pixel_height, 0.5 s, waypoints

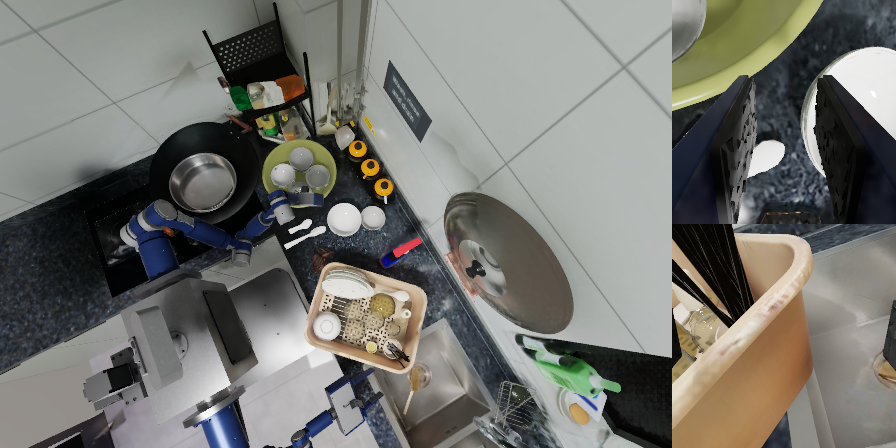R 138 1183 -274, 83 36 43, 34 28 -90, 86. L -91 1169 403, 32 92 25, 95 -30 -10, 23. Camera 1353, 0 97 26, 100 0 0

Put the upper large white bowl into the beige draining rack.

R375383170500500500500 L316204174499500500499
